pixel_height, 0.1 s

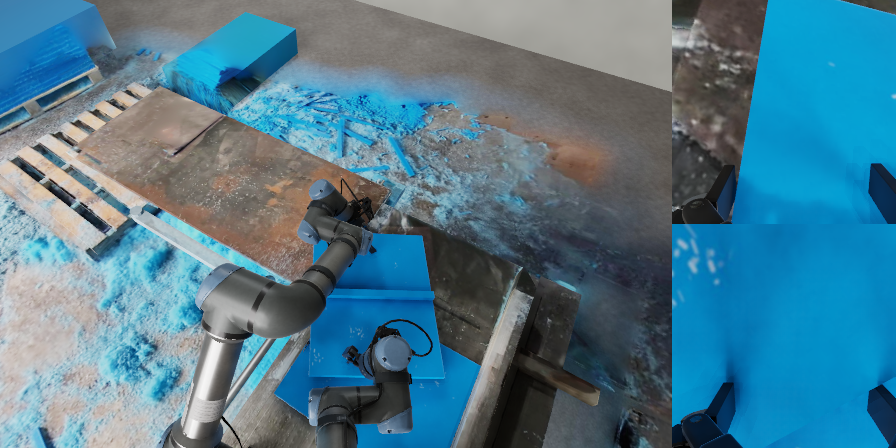R 76 1139 282, -17 98 12, 80 21 -56, 87. L 128 1140 718, 58 80 -12, 10 -22 -97, 86. Camera 1216, 0 82 57, 100 0 0

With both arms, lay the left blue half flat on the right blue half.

R360372080502504499499 L377246080500505500499
